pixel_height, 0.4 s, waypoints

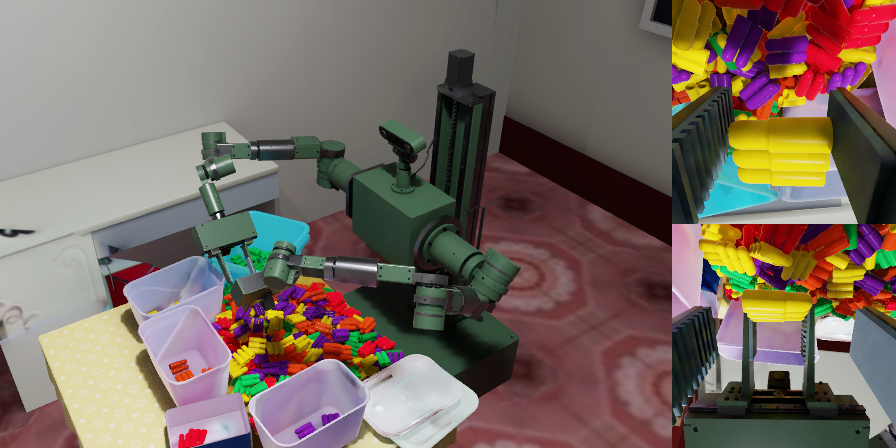R -246 1090 1367, 38 68 -63, 81 9 58, 62. L -208 1134 1302, -33 87 37, -82 -8 -57, 42. Base. Camera 1306, 0 56 83, 100 0 0

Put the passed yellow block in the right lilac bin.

R241278209499501498493 L254304172500500500487 B500500500
